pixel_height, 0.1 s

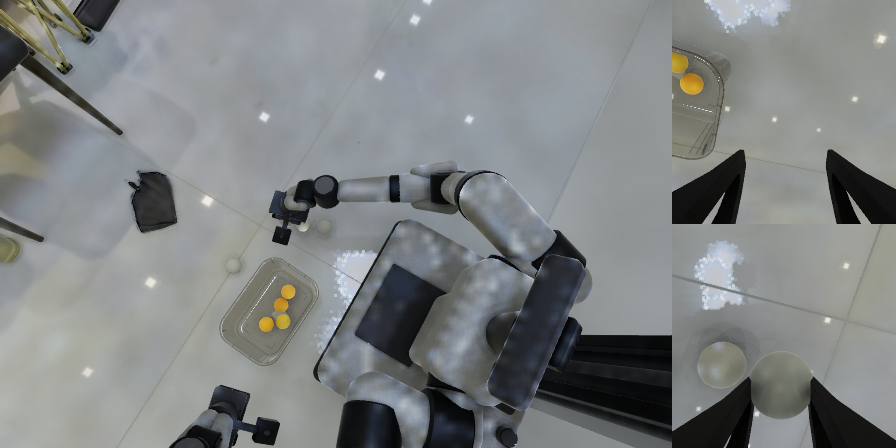R -144 1154 316, -23 97 -10, -95 -20 24, 33. L -220 960 -160, 0 100 -1, -27 -1 -96, 53. Camera 1239, 0 97 25, 100 0 0

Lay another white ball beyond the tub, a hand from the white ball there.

R263220087512510509496 L234410279500500500501
